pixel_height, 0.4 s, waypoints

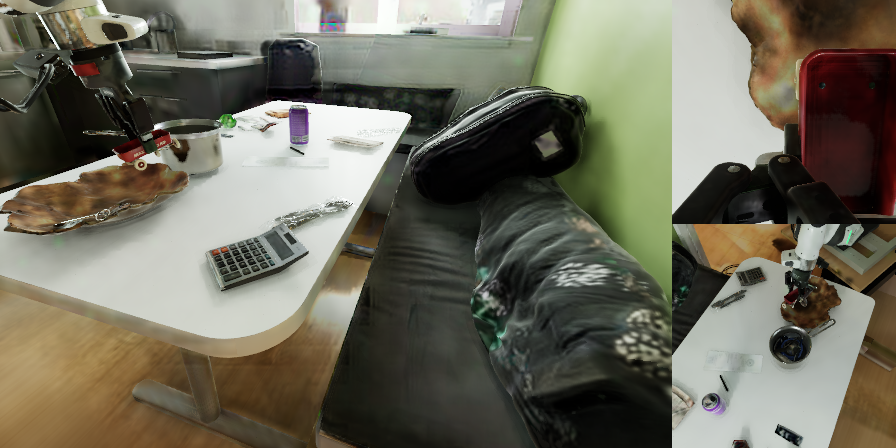R -365 191 615, 15 98 16, -79 2 61, 50. Camera 321, 2 50 87, 100 -3 0

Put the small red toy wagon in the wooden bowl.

R143160095504477494459
